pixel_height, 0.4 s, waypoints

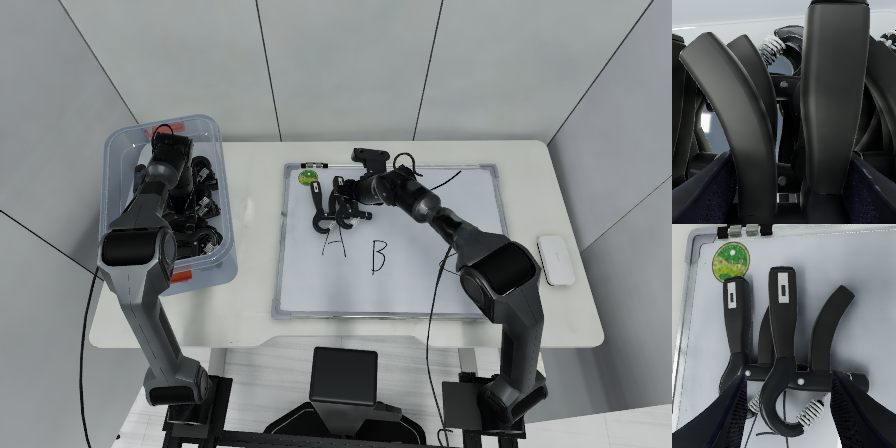R 36 829 527, -32 84 44, 95 30 11, 47. L -381 841 517, -27 96 5, -14 -9 99, 56. Camera 961, -1 88 47, 100 1 0

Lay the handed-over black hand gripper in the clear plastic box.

R356194131500501501499 L181204113499501502459
